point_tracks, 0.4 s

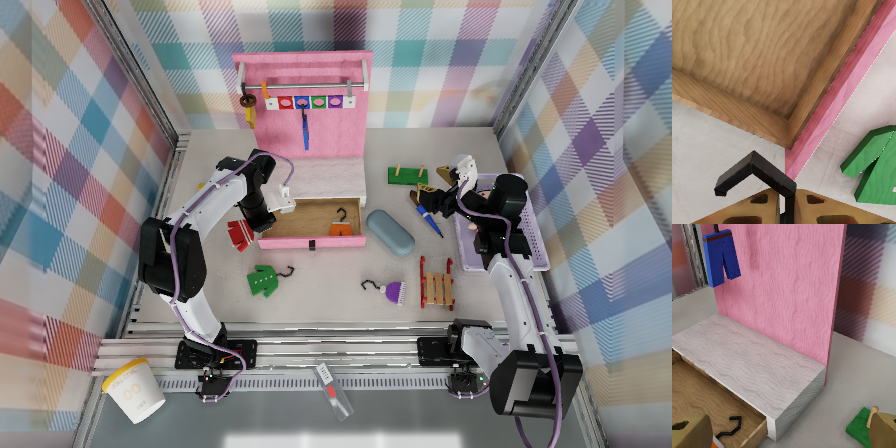R 216 -101 808, -64 -56 53, 76 -56 32, 61. L -201 3 965, 2 47 88, 49 77 -41, 5. Camera 954, -1 -50 -87
0: (474.6, 208.1, 0.744)
1: (418.1, 189.5, 0.795)
2: (442.2, 170.8, 0.821)
10: (252.7, 202.2, 0.859)
11: (264.5, 228.7, 0.960)
12: (260.8, 221.5, 0.970)

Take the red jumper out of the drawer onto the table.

0: (474.6, 208.1, 0.745)
1: (418.2, 189.4, 0.796)
2: (442.0, 171.0, 0.821)
10: (226.6, 208.1, 0.860)
11: (244.4, 228.4, 0.968)
12: (240.0, 223.7, 0.974)
